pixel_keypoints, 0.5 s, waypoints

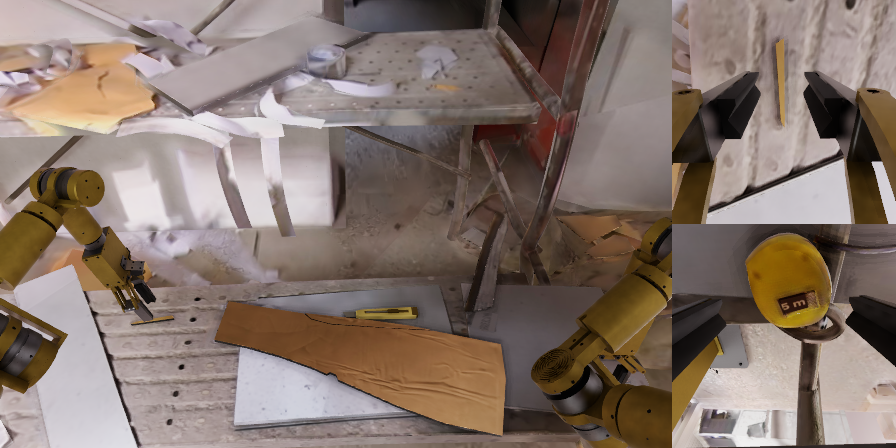R 494 337 920, -3 85 53, 100 3 2, 91. L -435 192 1071, 18 70 70, 15 68 -72, 37. Camera 935, -2 -72 -69

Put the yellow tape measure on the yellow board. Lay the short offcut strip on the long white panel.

R760704533714762532767764531 L297592530320649533322626523
